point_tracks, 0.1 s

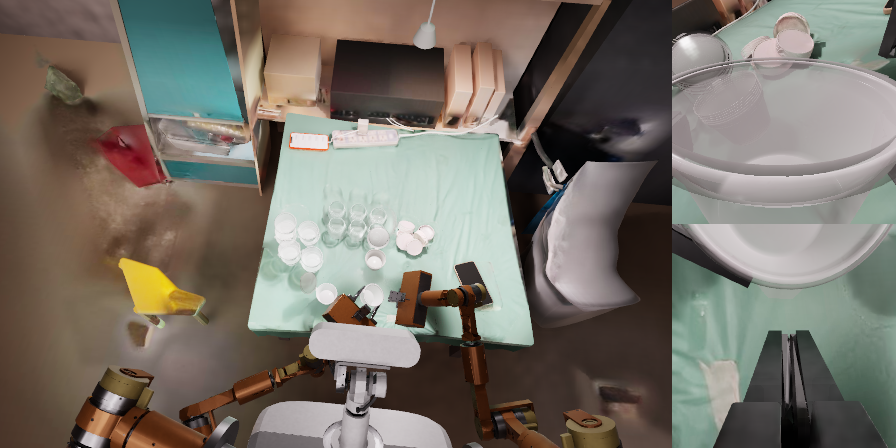R 174 235 1383, -46 17 87, 21 -94 29, 0. L 105 229 1388, 56 -60 57, 69 72 7, 63. Camera 1441, 2 -43 -90
0: (416.0, 299.0, 1.278)
1: (391.7, 303.0, 1.380)
2: (392.8, 296.6, 1.385)
10: (348.6, 325.7, 1.320)
11: (378.9, 307.1, 1.391)
12: (360.7, 288.2, 1.385)

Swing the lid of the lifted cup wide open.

0: (413.6, 299.4, 1.285)
1: (389.6, 303.4, 1.387)
2: (390.7, 297.1, 1.393)
10: (348.8, 326.0, 1.318)
11: (378.6, 306.7, 1.389)
12: (361.9, 289.4, 1.384)
